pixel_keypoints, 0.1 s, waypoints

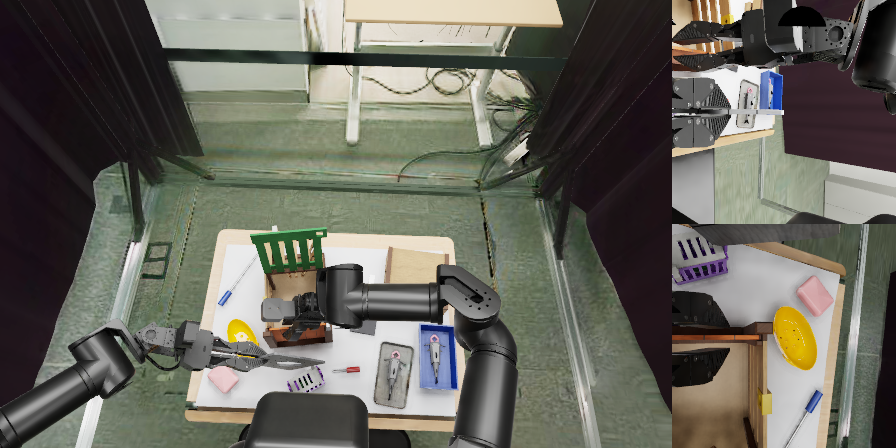R -129 282 1160, -39 46 80, -10 -88 46, 24. L -172 309 986, 89 24 39, -4 88 -47, 5. Camera 1292, 0 -47 -88

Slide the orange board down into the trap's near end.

R466635498453669496452640500 L374690500425706501426694498
